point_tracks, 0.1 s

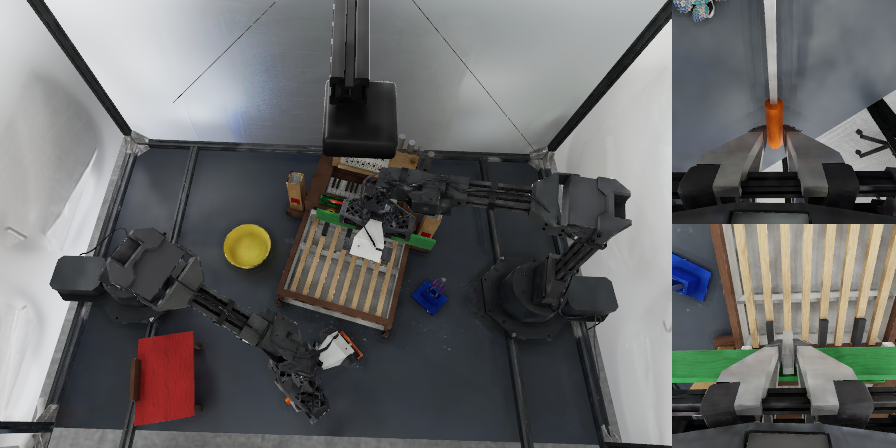R 81 24 897, -5 50 86, -96 -26 10, 10. L -95 377 885, -19 61 77, 65 66 -37, 15. Camera 998, 2 -43 -90
0: (380.3, 205.4, 0.793)
1: (379.3, 236.4, 0.895)
2: (366.2, 232.9, 0.898)
10: (298.9, 378.8, 0.793)
11: (297.5, 403.0, 0.879)
12: (287.7, 390.0, 0.892)

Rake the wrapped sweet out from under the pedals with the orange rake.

0: (379.6, 206.8, 0.793)
1: (376.6, 237.1, 0.896)
2: (367.9, 234.7, 0.898)
10: (293.0, 383.7, 0.785)
11: (294.2, 400.2, 0.880)
12: (288.8, 392.6, 0.887)
